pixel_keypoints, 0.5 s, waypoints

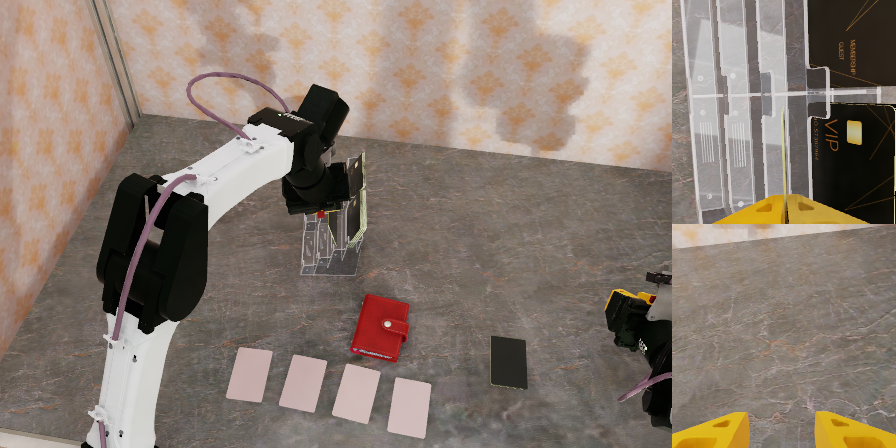R 435 110 922, 2 -47 88, 99 15 5, 27. L -11 -30 1010, 23 34 91, 97 -15 -19, 1. Camera 868, 0 -65 -76

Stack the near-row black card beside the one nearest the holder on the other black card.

R829690500776608500810614500 L470417482496462484487465484
